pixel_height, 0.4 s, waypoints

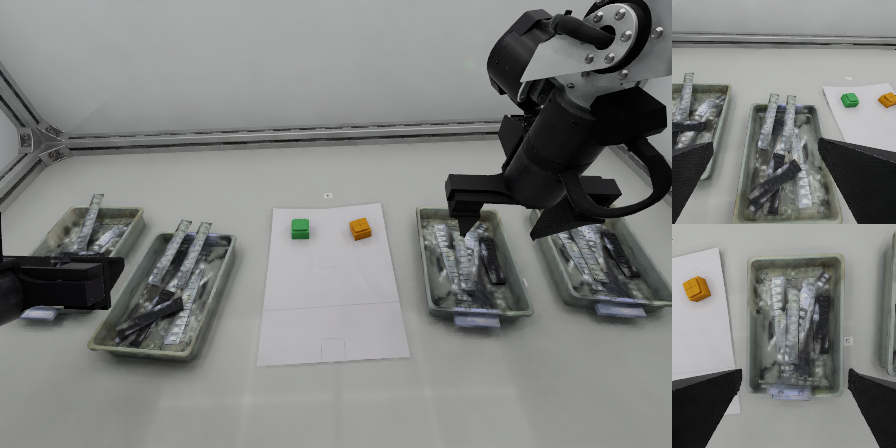R 197 309 274, 1 98 17, 100 0 -8, 87. L -294 289 217, 2 62 79, 100 0 -3, 88. Camera 456, -2 73 68, 100 3 0

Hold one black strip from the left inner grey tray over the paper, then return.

R499231147500500500501 L098262156465500501500
